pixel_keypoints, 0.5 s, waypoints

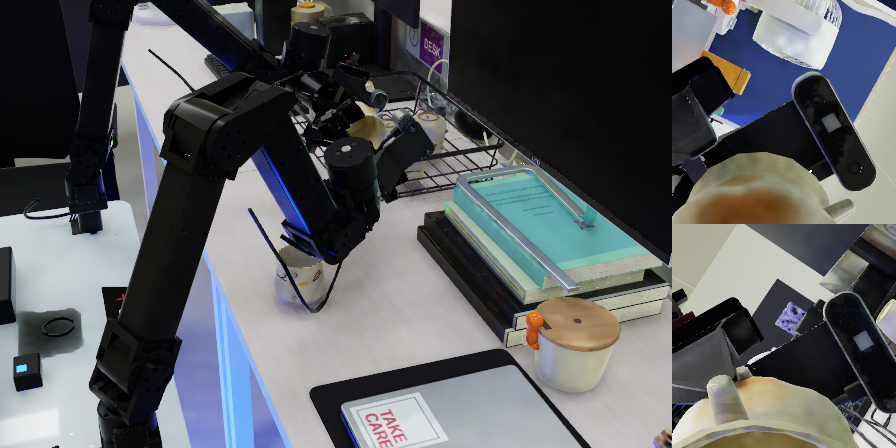R 37 -141 1206, 5 -67 74, 52 65 55, 87. L 30 -152 1233, 52 51 -69, 41 -85 -32, 65. Camera 674, 0 -87 -50

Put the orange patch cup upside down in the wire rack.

R488457413469381461519472428 L487251533527316557508355571
